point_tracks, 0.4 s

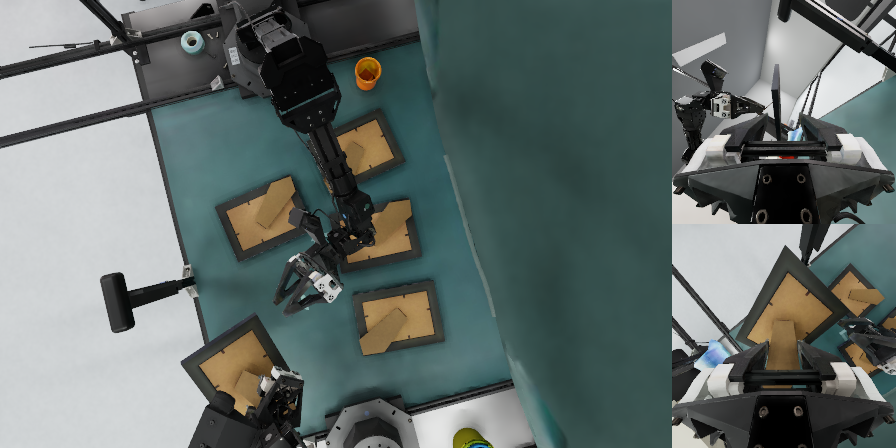R -130 288 666, -40 -10 91, 39 -92 7, 47. L -98 149 735, -72 66 -22, -44 -19 88, 51. Camera 940, 0 -4 -100
0: (278.2, 437.1, 0.557)
1: (250.9, 414.2, 0.663)
2: (266.8, 376.5, 0.668)
10: (330.2, 260.6, 0.761)
11: (277.4, 297.7, 0.766)
12: (289.7, 311.7, 0.704)

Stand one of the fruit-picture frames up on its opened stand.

0: (276.1, 436.7, 0.555)
1: (253.3, 400.9, 0.662)
2: (258.3, 388.9, 0.664)
10: (330.3, 261.0, 0.756)
11: (277.1, 298.5, 0.760)
12: (289.7, 312.5, 0.696)
